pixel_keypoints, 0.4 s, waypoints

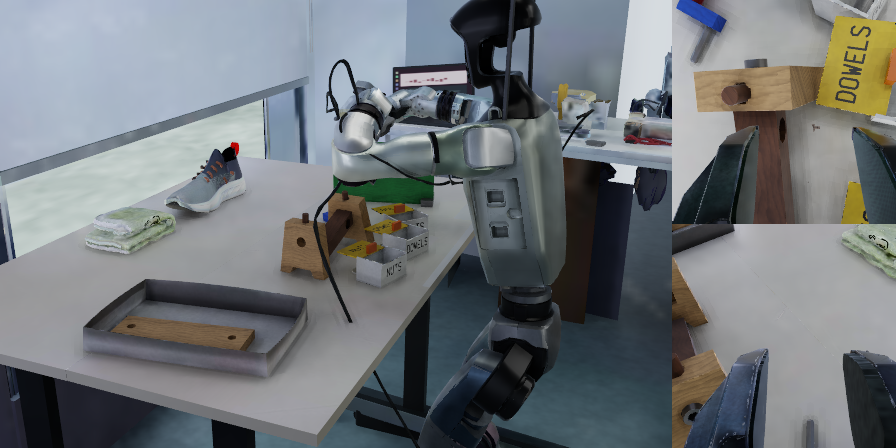R 16 -180 1590, -77 50 -40, -58 -27 77, 29. L 51 -88 1440, 9 56 82, 85 38 -36, 34. Camera 549, 0 -94 -33

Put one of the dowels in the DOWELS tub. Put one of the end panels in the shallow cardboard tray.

R550335499515376497500370500 L516391453524446470492434457
